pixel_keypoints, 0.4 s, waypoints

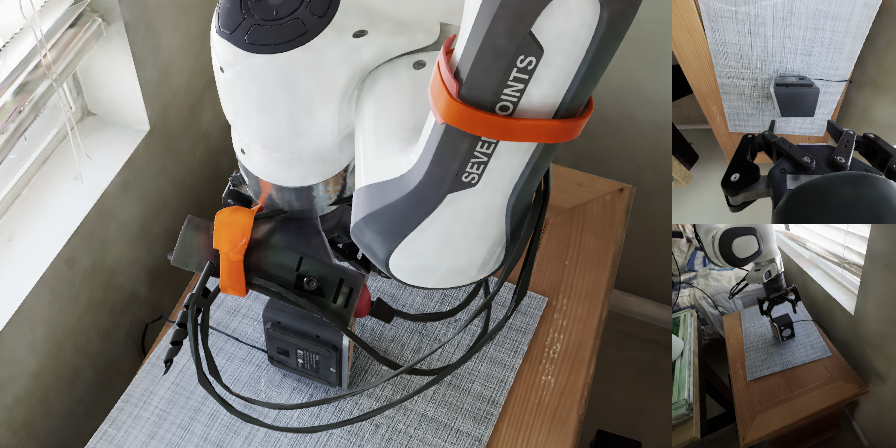R -18 34 754, 3 45 89, -93 -31 19, 87. Camera 748, 0 -60 -80

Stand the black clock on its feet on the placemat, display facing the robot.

R497386551534579502425522501
